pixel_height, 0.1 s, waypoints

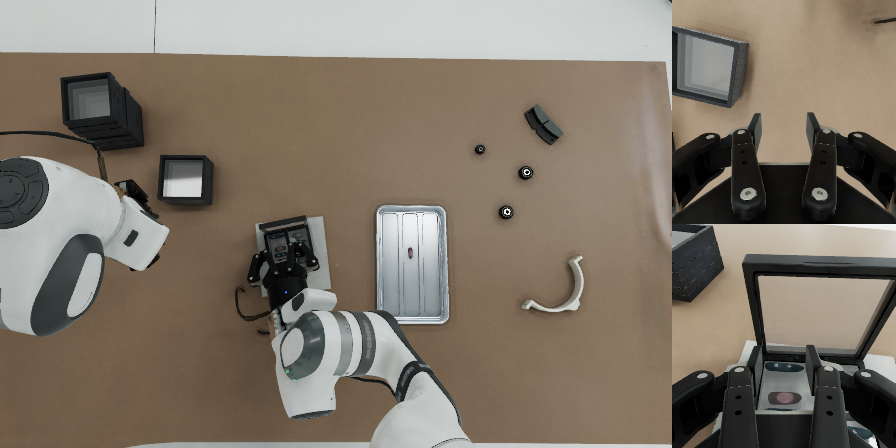R -95 861 103, -23 47 85, 96 0 26, 38. L -291 735 100, -1 100 3, 23 3 -97, 44. Camera 886, 3 99 15, 100 -3 0

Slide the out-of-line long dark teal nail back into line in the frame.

R277238025499500500485 L153230151499499500499
